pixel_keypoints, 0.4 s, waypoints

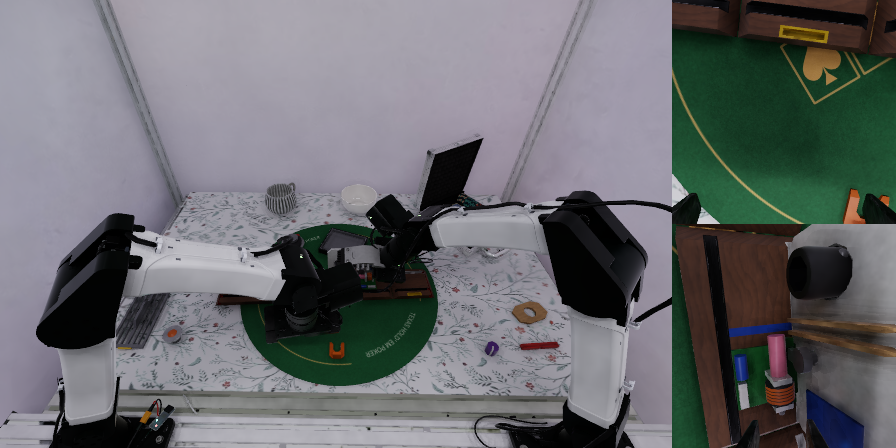R 99 116 776, -25 45 86, 0 -89 46, 28. L -71 217 664, -9 51 86, 98 -10 16, 94. Camera 655, 0 -76 -65

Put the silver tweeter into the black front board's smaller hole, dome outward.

R560544500540582502539559498 L413578641434579644386613601
